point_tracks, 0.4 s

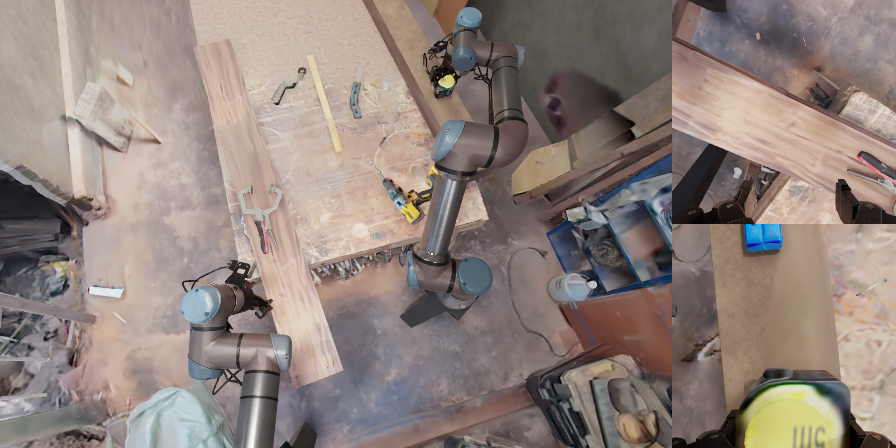R 428 -554 1522, 0 35 94, -97 22 -8, 78. L -216 200 1102, 23 10 97, -72 -66 24, 67. Camera 1397, 0 -35 -94
0: (453.0, 61.3, 1.409)
1: (456.0, 81.5, 1.526)
2: (432.5, 86.2, 1.518)
10: (240.6, 297.5, 0.986)
11: (250.3, 283.3, 1.112)
12: (270.6, 304.4, 1.091)

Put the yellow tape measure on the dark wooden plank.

0: (453.4, 65.0, 1.434)
1: (452.0, 85.6, 1.549)
2: (437.4, 88.5, 1.544)
10: (240.6, 297.5, 0.986)
11: (250.4, 283.3, 1.112)
12: (270.6, 304.4, 1.092)
